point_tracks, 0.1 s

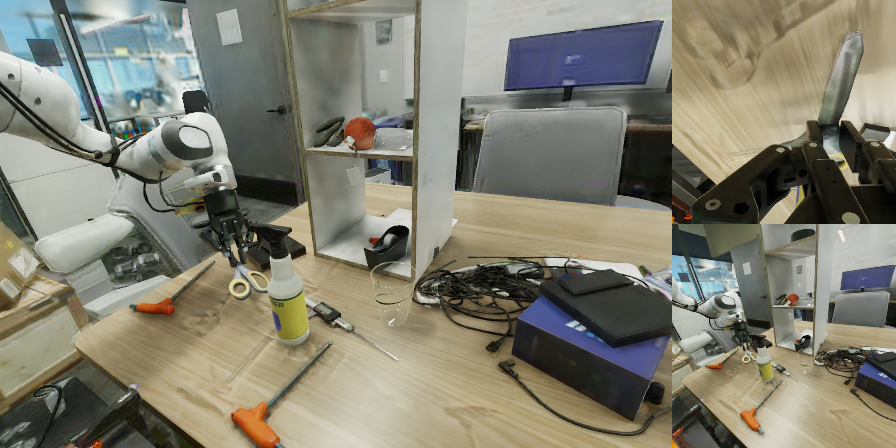R -230 86 773, 26 97 -1, 78 -20 59, 18. Camera 486, -8 -91 -42
0: (224.6, 211.3, 0.774)
1: (229.9, 263.0, 0.762)
2: (245.3, 258.6, 0.784)

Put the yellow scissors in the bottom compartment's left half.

0: (232.6, 203.7, 0.779)
1: (245.6, 252.9, 0.786)
2: (252.3, 250.0, 0.801)
